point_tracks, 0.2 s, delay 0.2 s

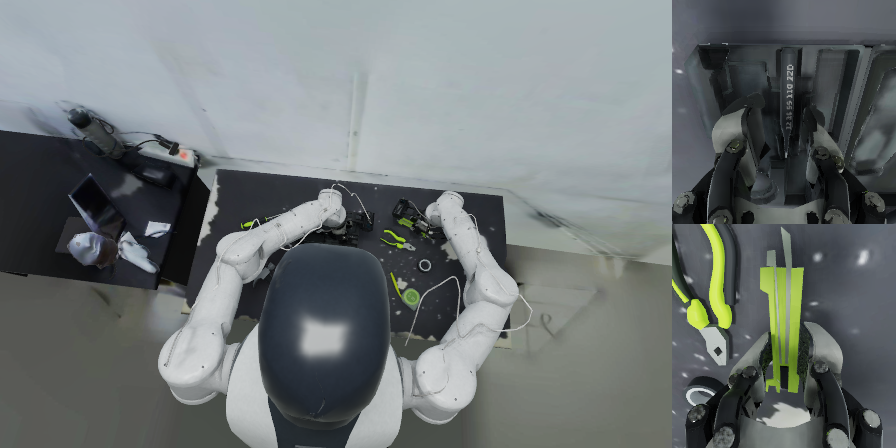R 302 7 1286, -22 21 95, 48 -82 30, 23. L 33 33 1256, 23 35 91, -11 94 -33, 30. Camera 1252, 1 -33 -94
0: (429.2, 218.8, 1.171)
1: (411.7, 230.5, 1.279)
2: (416.3, 221.4, 1.292)
10: (337.5, 221.6, 1.147)
11: (344.2, 239.1, 1.248)
12: (345.5, 226.6, 1.265)

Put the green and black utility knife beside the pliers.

0: (429.1, 219.4, 1.176)
1: (412.5, 229.3, 1.286)
2: (415.4, 223.5, 1.294)
10: (337.8, 222.5, 1.150)
11: (344.4, 239.7, 1.251)
12: (345.8, 227.7, 1.267)
